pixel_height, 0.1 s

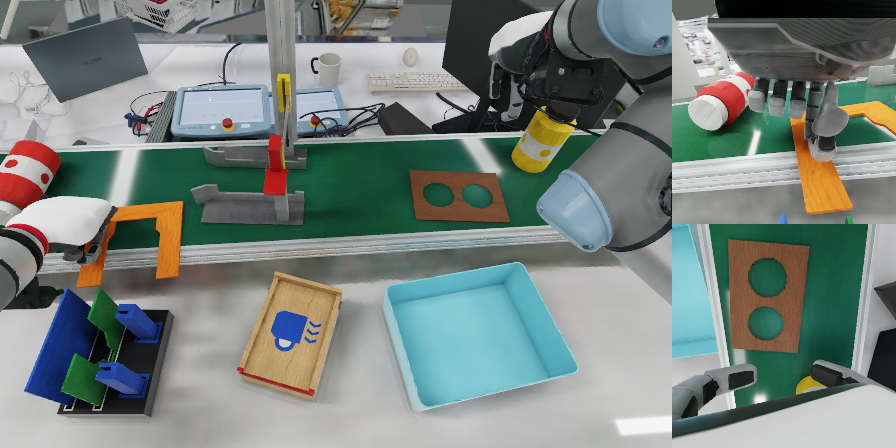R 306 423 550, 0 100 0, -7 0 100, 42, tips -27 89 210, -26 151 213, -33 93 138, -54 91 136, -77 93 132. L -408 639 366, -1 100 1, -7 -1 100, 0, tips 4 121 187, 7 136 190, 21 107 130, 41 110 127, 63 116 119. Camera 825, 4 83 56, 100 -5 0

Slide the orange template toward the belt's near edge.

R501102401500500500506t500500500i500500500m500500500r500500500 L096251188499500500500t500500500i500499500m500500500l500500500
